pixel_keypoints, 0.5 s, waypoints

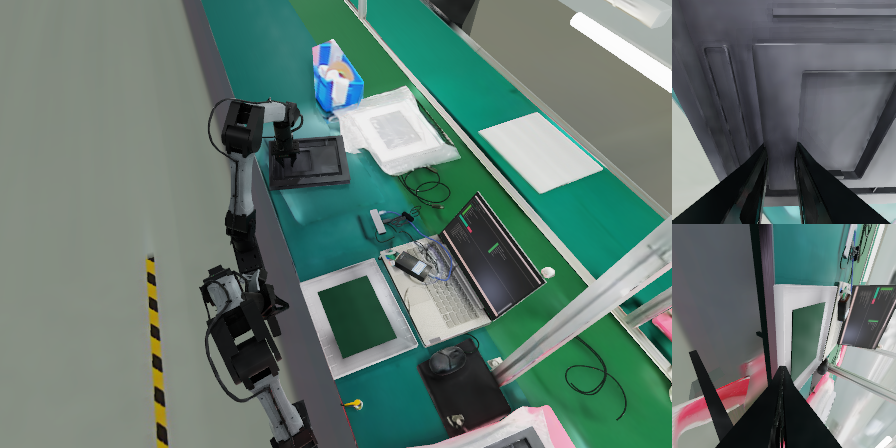R -144 227 1072, 70 19 69, 63 -63 -45, 0. L -184 -227 1454, 0 59 80, 99 -9 6, 30. Camera 1075, -1 -59 -81

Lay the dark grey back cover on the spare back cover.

R412618500447624500451619500 L448374500462409500441412499
